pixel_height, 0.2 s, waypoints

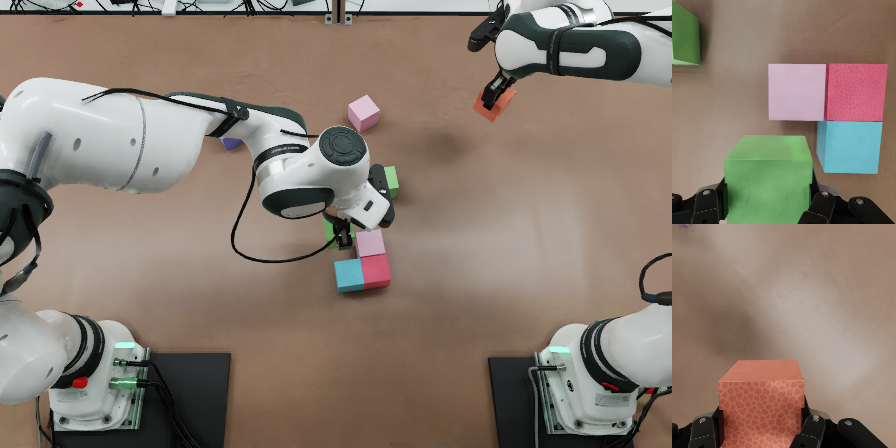R 367 840 641, 0 100 0, 69 0 72, 57. L 5 904 340, 0 100 0, 15 0 -99, 59. Camera 1022, 0 93 36, 100 0 0

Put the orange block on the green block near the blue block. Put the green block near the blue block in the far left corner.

R496098181500500500460 L340231110500500500460
